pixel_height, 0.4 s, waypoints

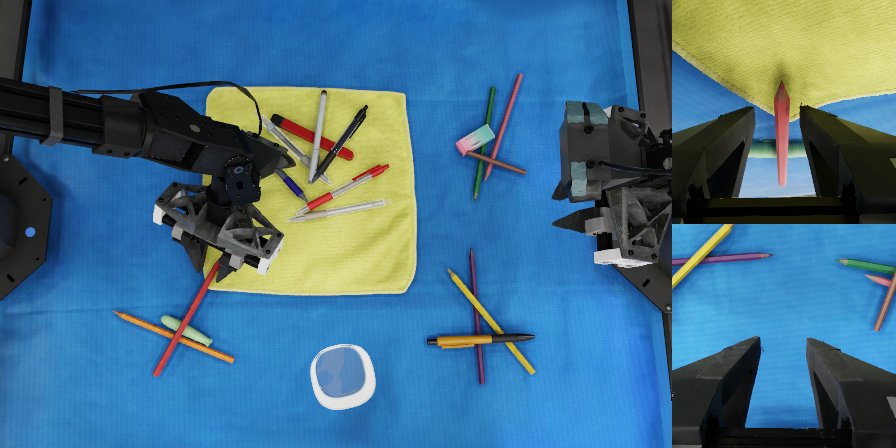R 257 625 160, -37 93 1, 5 1 100, 25. L -149 766 118, -22 87 -45, 90 1 -44, 23. Camera 791, 1 98 22, 100 -2 0

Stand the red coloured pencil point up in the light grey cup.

R563208166500500500501 L212268018500502500501
